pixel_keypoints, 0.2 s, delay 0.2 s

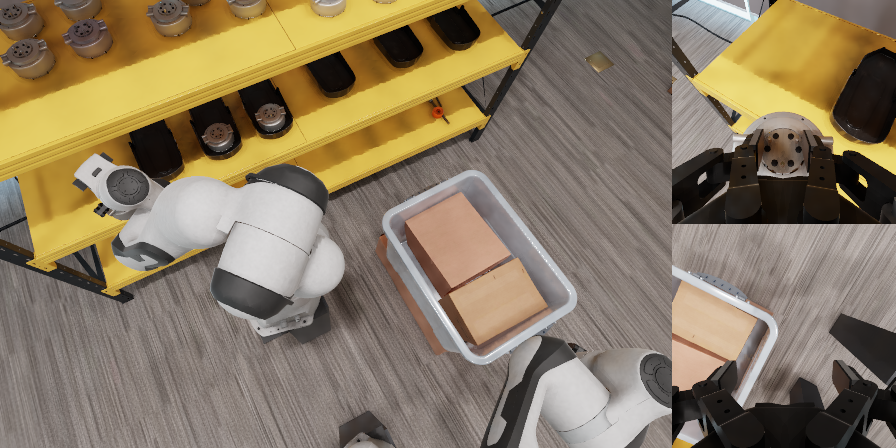R 438 325 825, 0 36 93, -56 77 -30, 85. L -560 -76 992, -55 -2 84, 53 -79 32, 34. Camera 1167, 0 -37 -93

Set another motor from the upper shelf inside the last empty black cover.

R738730500715696500695762500 L299455553297455542292463554
